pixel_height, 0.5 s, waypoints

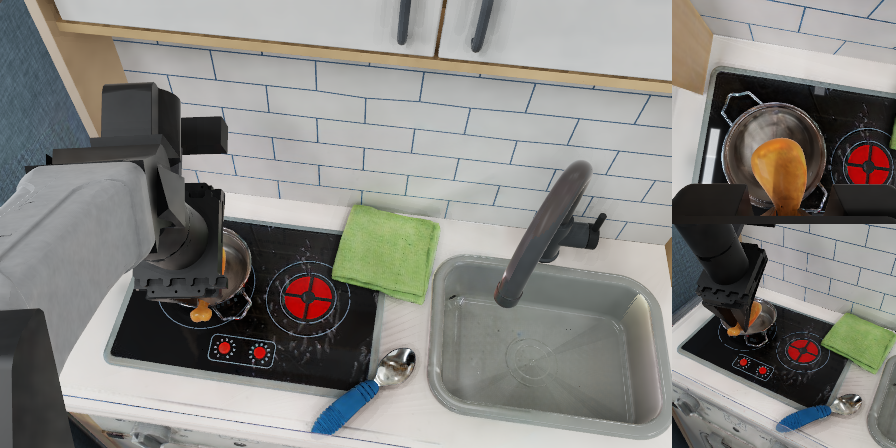R -132 560 289, 6 92 38, 100 -6 -1, 16. Camera 679, 0 83 56, 100 0 0

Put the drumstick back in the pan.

R201277126508500501494
